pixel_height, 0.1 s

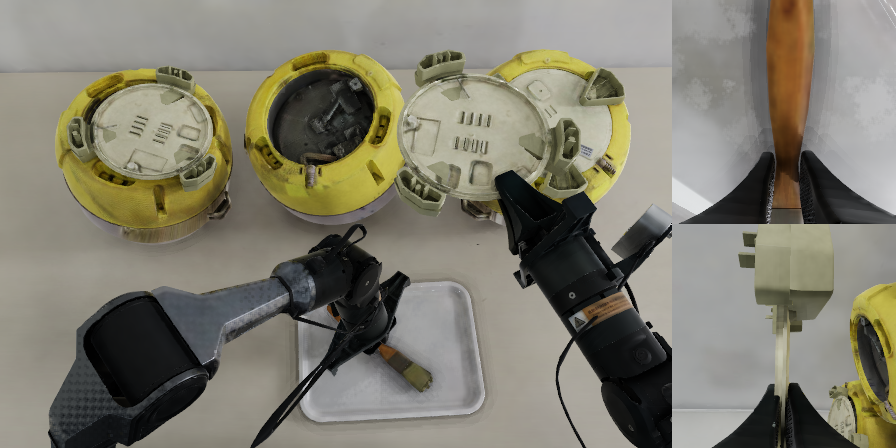R 153 511 284, -42 0 91, -1 100 -1, 4. L 26 835 217, 17 98 -12, 65 -2 76, 14. Camera 863, -3 90 44, 100 4 0

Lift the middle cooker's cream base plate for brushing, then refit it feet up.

R510188352500500500496 L374343025498500501486
